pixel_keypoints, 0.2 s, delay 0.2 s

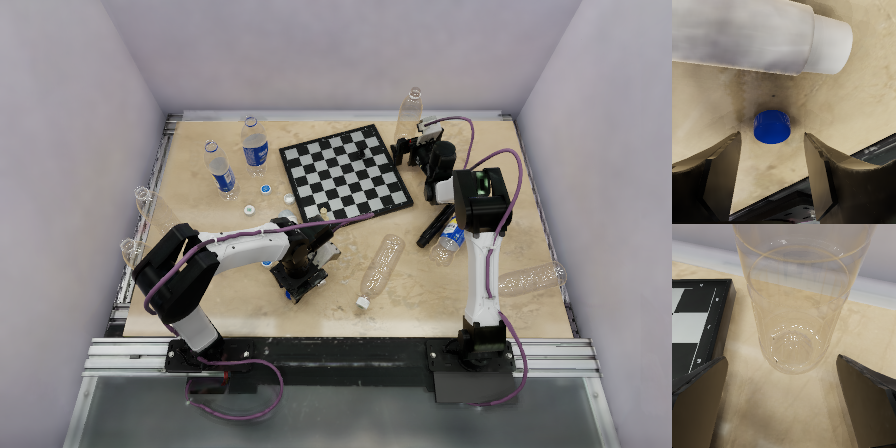R 216 -248 1187, -35 -76 55, 94 -30 18, 88. L -113 168 983, 5 49 87, 66 64 -40, 53. Camera 968, -1 -47 -88

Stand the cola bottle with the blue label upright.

R607423391570392415607389424 L446554431462602438441567440
